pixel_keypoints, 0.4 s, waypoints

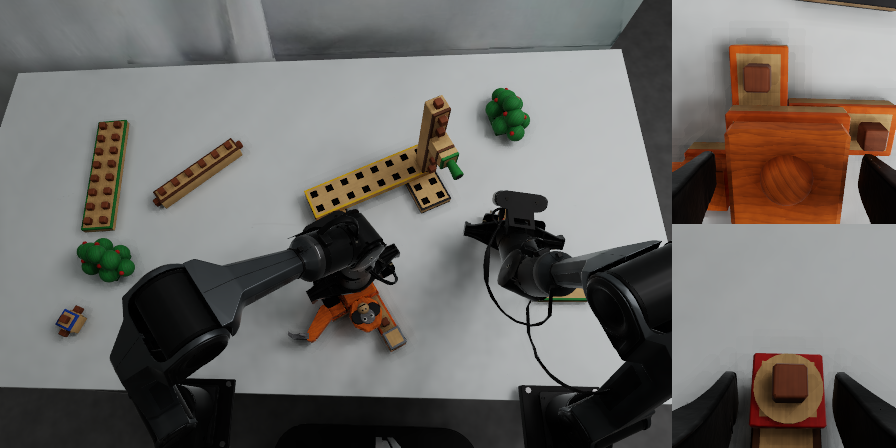R 318 -8 887, 19 -38 90, 98 15 -15, 53. L 33 105 845, 7 37 93, 88 -46 11, 78. Camera 869, -8 -37 -93

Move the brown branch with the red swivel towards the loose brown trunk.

R680534499652488499689496500 L516559499544568500492610498
